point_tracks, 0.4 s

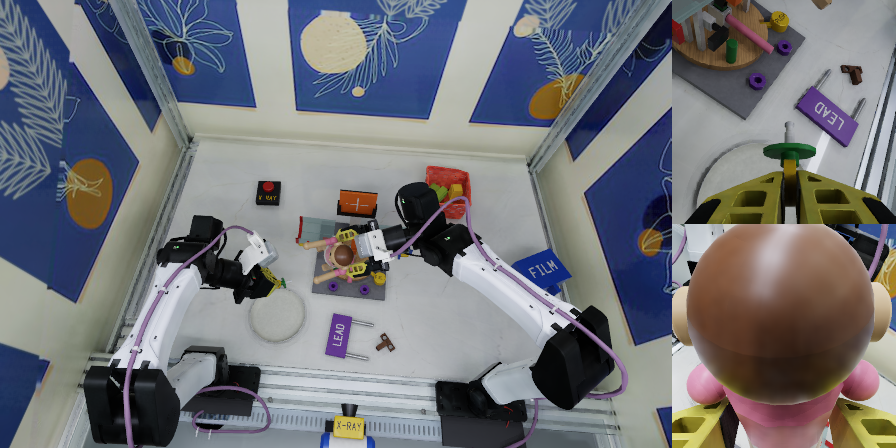R 6 63 747, -95 26 15, -25 -97 4, 45. L -138 133 828, 74 27 61, 39 57 -72, 5. Camera 946, 2 -52 -85
0: (397.1, 240.2, 0.729)
1: (343.0, 270.8, 0.746)
2: (334.8, 239.7, 0.748)
10: (224.8, 273.2, 0.754)
11: (276.0, 287.3, 0.819)
12: (273.0, 279.6, 0.837)

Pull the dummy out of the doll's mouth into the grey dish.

0: (408.3, 245.0, 0.725)
1: (349.8, 262.6, 0.752)
2: (346.2, 239.6, 0.739)
10: (237.5, 282.8, 0.817)
11: (279.4, 300.4, 0.888)
12: (276.4, 295.4, 0.903)
